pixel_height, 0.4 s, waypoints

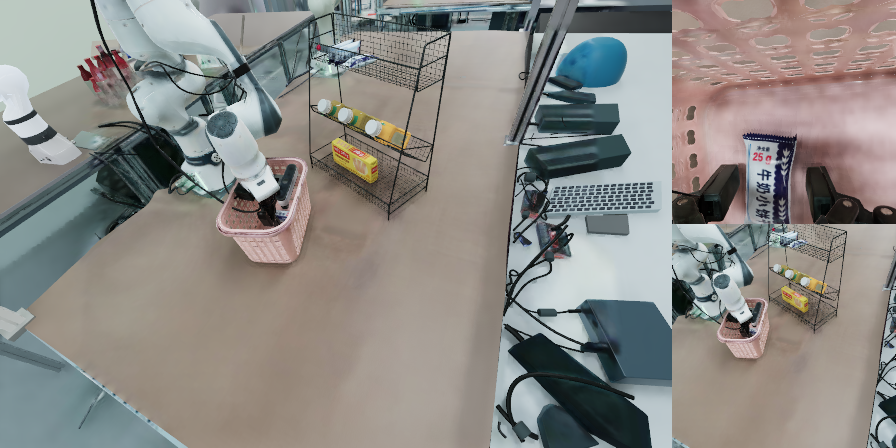R -249 634 609, 8 99 15, -20 16 -97, 56. Camera 655, -9 75 66, 99 12 0

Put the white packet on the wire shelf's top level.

R282220012487499505454
